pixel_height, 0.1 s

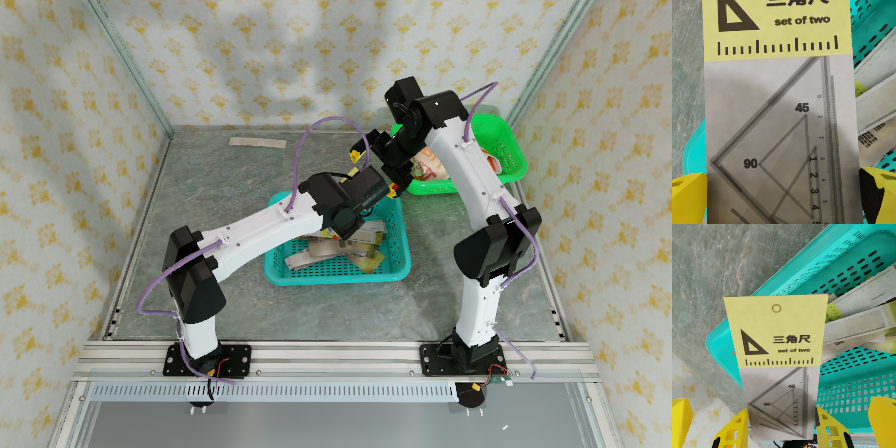R 86 613 483, -44 89 11, 70 42 -58, 93. L 1 666 420, -5 82 58, 70 44 -57, 73. Camera 855, 0 87 50, 100 0 0

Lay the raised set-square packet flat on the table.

R372175238499498501500 L336210188500500500495
